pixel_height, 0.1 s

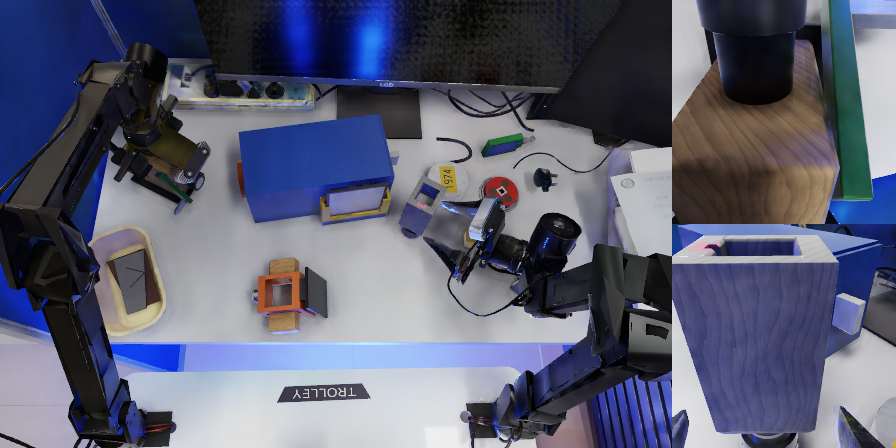R 199 779 312, -86 17 49, 49 0 87, 73. L -306 769 432, -19 98 11, -44 2 -90, 50. Camera 856, 2 93 37, 100 -3 0

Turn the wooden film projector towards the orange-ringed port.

R439223077500500500501 L152154091499500500459
